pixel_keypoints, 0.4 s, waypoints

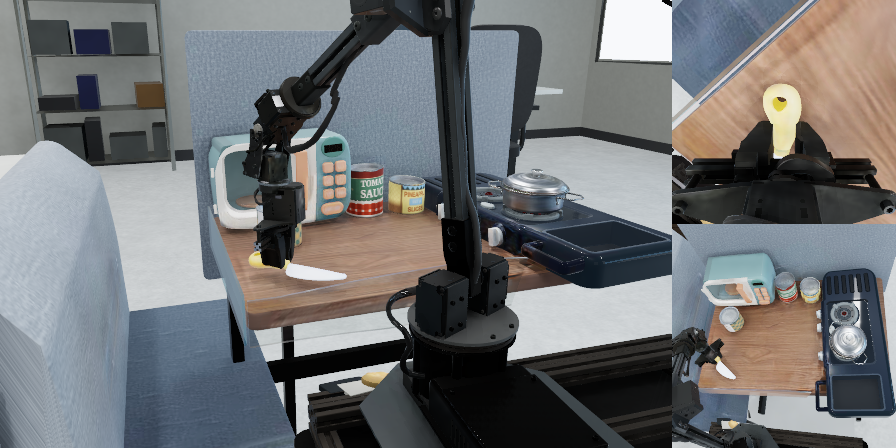R -74 43 734, 3 95 30, 37 -29 88, 19. Camera 290, 0 -95 -30

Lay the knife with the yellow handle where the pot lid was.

R436426509439568517446559494
